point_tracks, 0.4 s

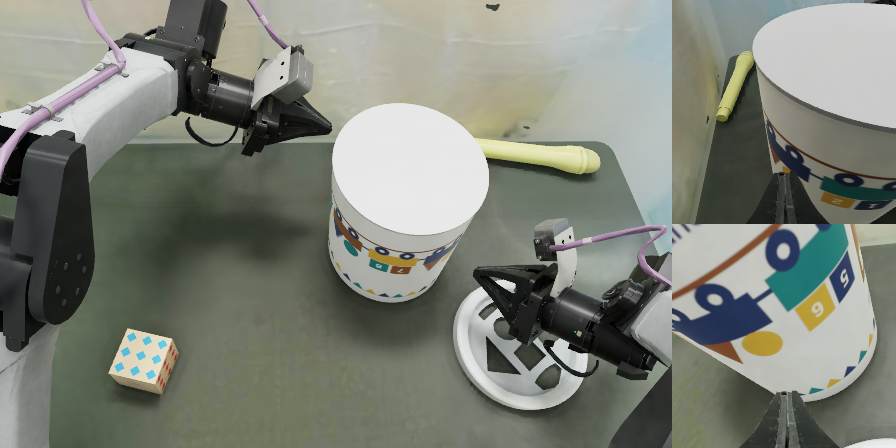R 185 64 680, -73 -36 58, 68 -24 70, 0. L -19 -121 678, 91 21 35, -2 89 -46, 0. Camera 713, 10 -51 -86
0: (580.6, 320.3, 0.610)
1: (480.9, 278.4, 0.673)
2: (488.7, 273.5, 0.687)
10: (225.0, 98.0, 0.636)
11: (320.0, 132.7, 0.674)
12: (320.6, 119.8, 0.683)

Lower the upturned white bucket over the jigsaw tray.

0: (561.7, 322.4, 0.619)
1: (468.8, 280.1, 0.691)
2: (476.1, 281.2, 0.706)
10: (242.9, 105.4, 0.648)
11: (334.0, 141.6, 0.687)
12: (334.2, 129.4, 0.698)
